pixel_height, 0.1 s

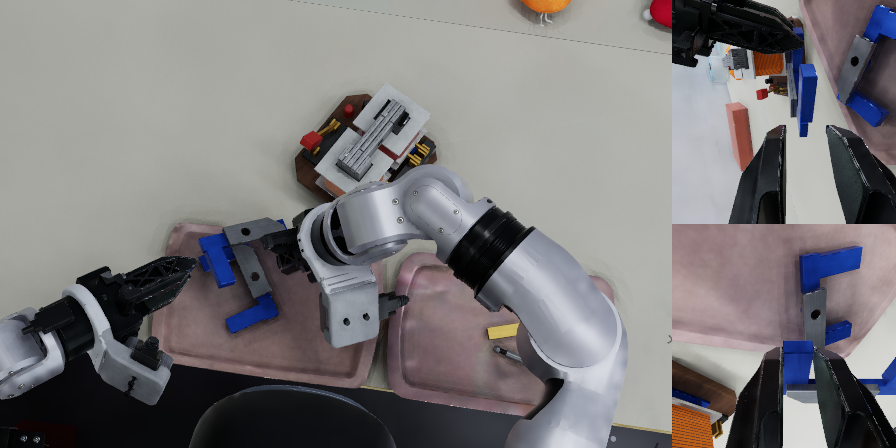R -41 847 180, -41 91 1, -87 -38 -30, 16. L -139 811 160, 73 47 50, -33 88 -33, 23. Camera 916, 0 97 25, 100 0 0

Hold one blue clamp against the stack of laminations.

R287257070495502502484 L182273105500500500501
